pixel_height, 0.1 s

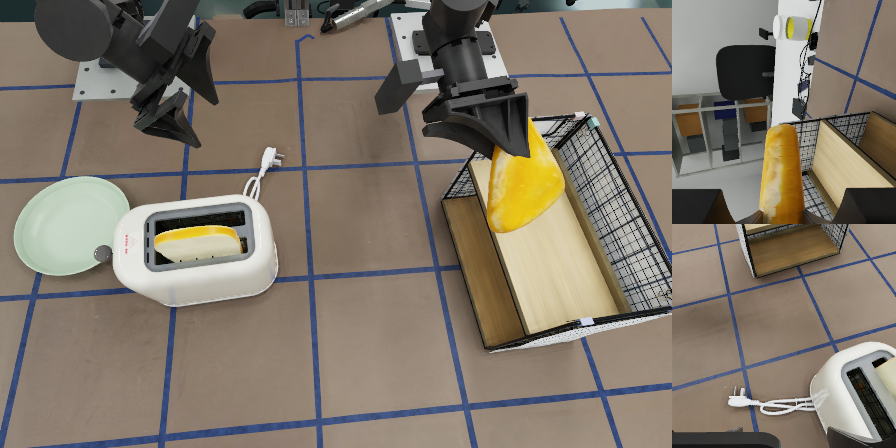R -163 457 364, 69 71 -12, -20 3 -98, 74. L 245 390 273, 25 34 -91, -11 94 32, 27. Camera 702, 6 91 41, 100 -6 0

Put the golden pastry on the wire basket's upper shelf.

R201120246500500500500 L549160319501478501498
